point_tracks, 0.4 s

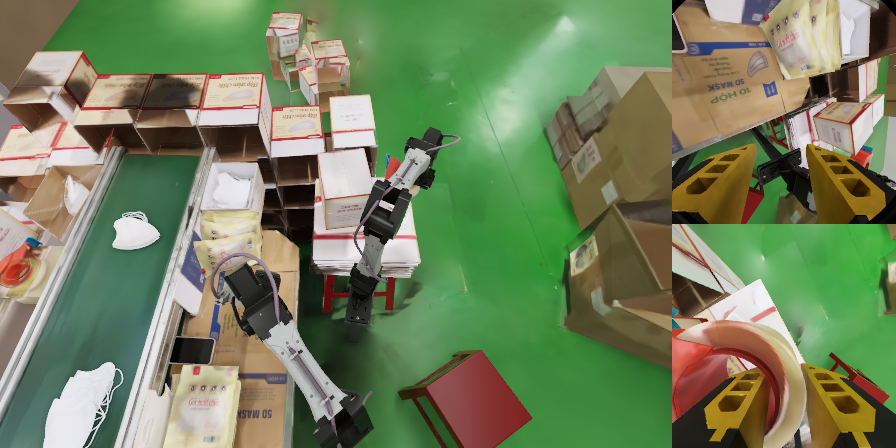R 276 -141 1214, 16 24 96, 90 37 -25, 28. L -185 168 912, -17 -5 98, 22 -97 -2, 50. Camera 1135, 0 -52 -86
0: (419.4, 168.7, 1.099)
1: (410.5, 180.1, 1.220)
2: (423.9, 184.9, 1.208)
10: (261.7, 302.2, 0.794)
11: (266.6, 276.2, 0.911)
12: (260.5, 302.9, 0.912)

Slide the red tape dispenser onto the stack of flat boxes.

0: (414.5, 178.3, 1.136)
1: (407.2, 187.6, 1.257)
2: (418.3, 191.9, 1.247)
10: (268.5, 284.9, 0.832)
11: (275.7, 259.8, 0.946)
12: (271.8, 282.0, 0.954)
